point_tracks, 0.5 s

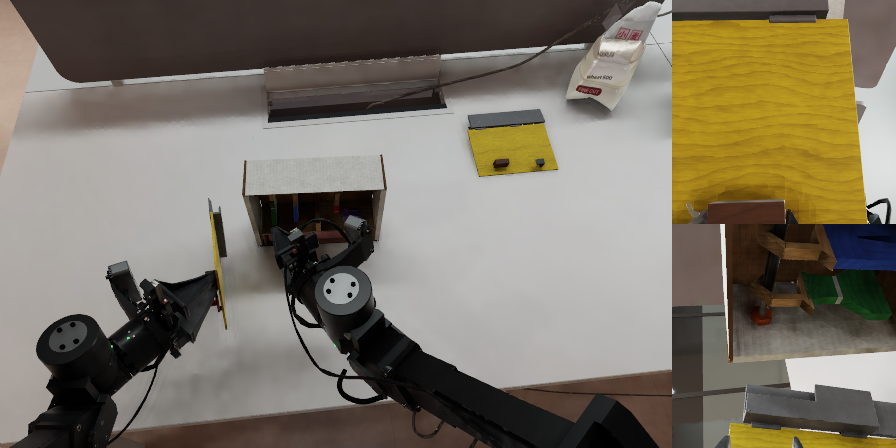R -78 21 682, -55 -60 59, 12 64 76, 23. L -174 84 667, 62 -57 54, 9 -64 -76, 26. Camera 756, 0 -50 -87
0: (326.2, 297.8, 0.612)
1: (277.1, 229.6, 0.666)
2: (283.3, 248.5, 0.699)
10: (134.8, 346.8, 0.601)
11: (206.8, 276.0, 0.649)
12: (210.5, 294.0, 0.684)

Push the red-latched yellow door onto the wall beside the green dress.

0: (326.5, 297.7, 0.610)
1: (277.1, 229.5, 0.664)
2: (283.2, 248.1, 0.697)
10: (139.8, 354.5, 0.595)
11: (216.1, 288.5, 0.644)
12: (218.7, 296.2, 0.659)
